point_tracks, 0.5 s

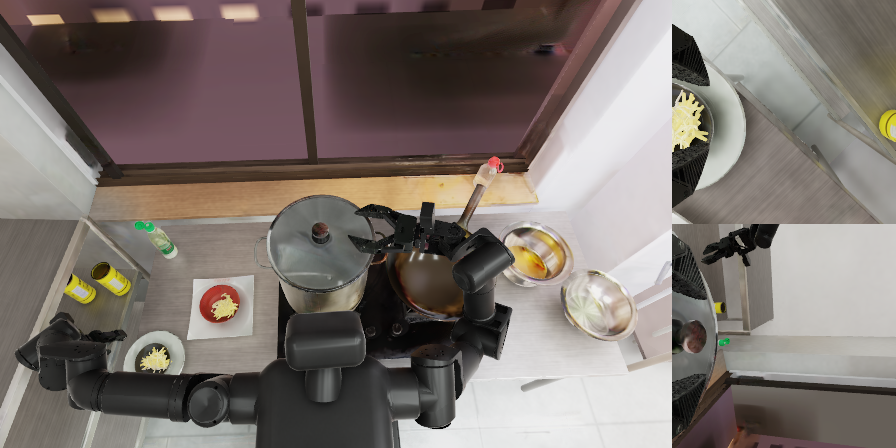R 38 2 1016, -96 -16 25, 26 -84 48, 69. L -750 416 1356, 1 28 96, 68 -70 20, 54. Camera 1524, -1 -51 -86
0: (397.2, 232.6, 0.987)
1: (346.4, 239.7, 0.995)
2: (354.8, 210.7, 1.038)
10: (96.2, 345.9, 1.241)
11: (125.5, 337.1, 1.364)
12: (108.4, 353.6, 1.349)

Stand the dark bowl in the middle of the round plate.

done
